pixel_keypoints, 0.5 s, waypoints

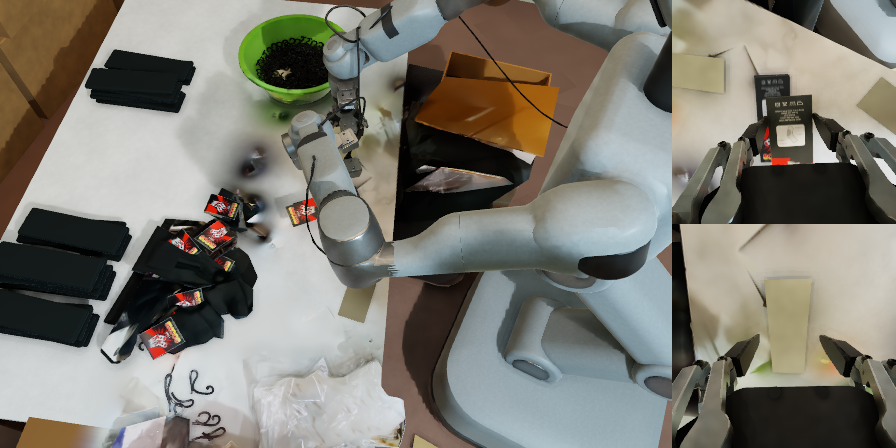R 21 -232 1474, -2 51 86, -99 13 -10, 82. L 5 -60 1345, 16 41 90, 37 82 -44, 62. Camera 1192, 1 -51 -86

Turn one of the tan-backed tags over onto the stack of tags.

R509333500527373500489380500 L493428504506482502496448501
